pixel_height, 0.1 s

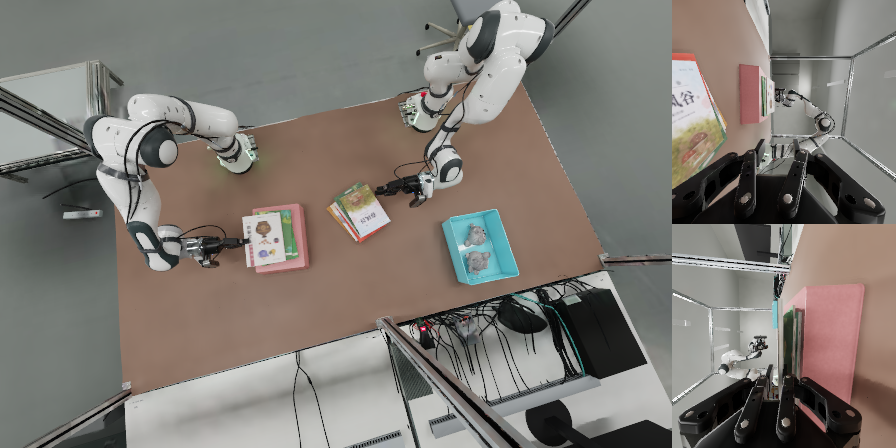R -397 1020 133, 97 18 15, -17 98 -4, 17. L 183 930 339, -98 0 -20, 0 -100 0, 46. Camera 1167, 0 98 20, 100 0 0

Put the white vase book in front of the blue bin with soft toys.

R244241165502500498483 L378191237500500500499
